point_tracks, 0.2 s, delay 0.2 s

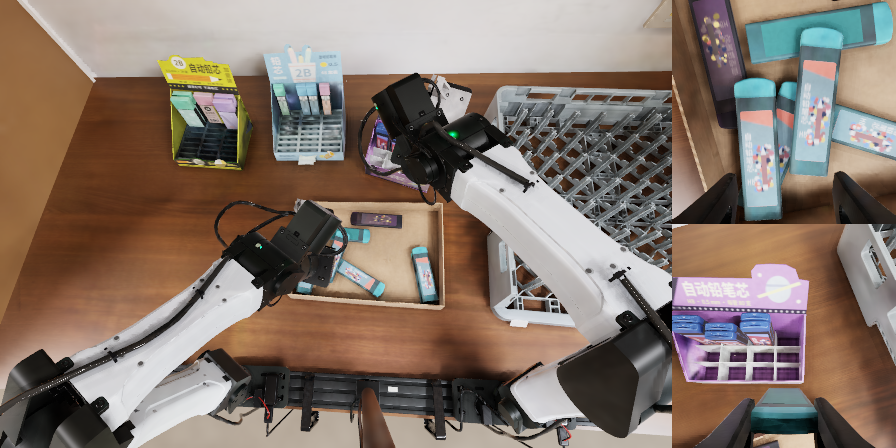R 161 -134 614, 28 -30 91, 93 33 -18, 30. L -43 66 688, 16 4 99, 96 22 -17, 44. Camera 750, -7 -37 -93
0: (427.6, 153.5, 0.504)
1: (416.9, 140.4, 0.618)
2: (445.9, 149.1, 0.609)
10: (296.1, 263.1, 0.570)
11: (329.5, 262.7, 0.683)
12: (297.4, 254.6, 0.693)

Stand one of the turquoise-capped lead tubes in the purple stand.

0: (427.7, 153.5, 0.504)
1: (419.9, 141.4, 0.617)
2: (442.9, 148.3, 0.610)
10: (286.7, 269.2, 0.575)
11: (319.8, 267.6, 0.689)
12: (288.1, 261.0, 0.698)
